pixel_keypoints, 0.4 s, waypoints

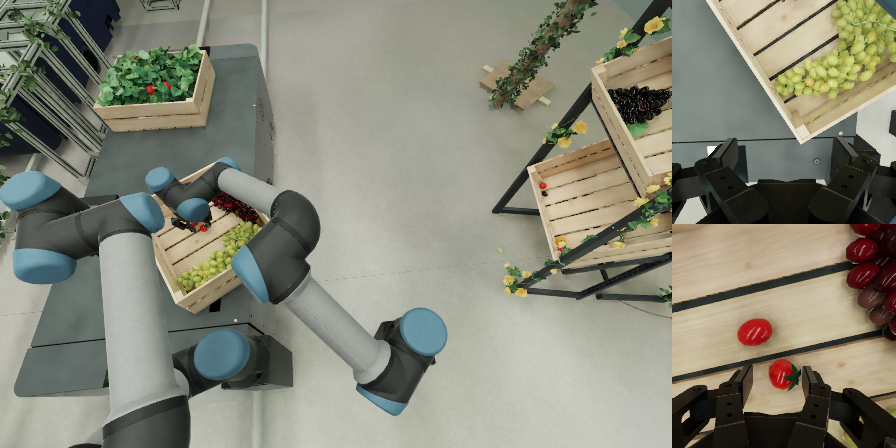R -504 9 1138, 3 49 87, 93 -34 16, 45. L -520 81 780, 5 49 87, 100 -10 0, 85. Camera 1027, -2 -48 -87

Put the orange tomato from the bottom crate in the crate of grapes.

R340452411346488418367476421 L264515500318544500277550500
